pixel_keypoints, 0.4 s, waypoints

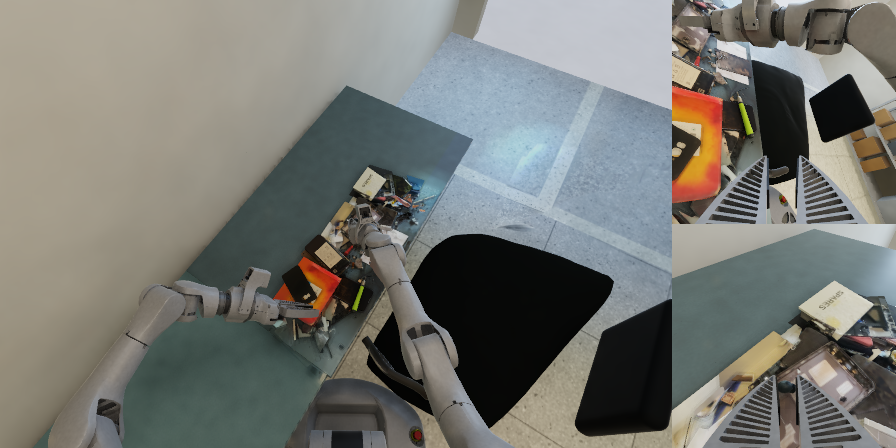R 71 -12 1440, -15 -25 96, 97 -20 10, 19. L -69 237 1125, 84 19 52, 50 13 -86, 31. Camera 1279, -1 -50 -87

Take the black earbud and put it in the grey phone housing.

R527508500513497500527493501 L435624500480634497470624503
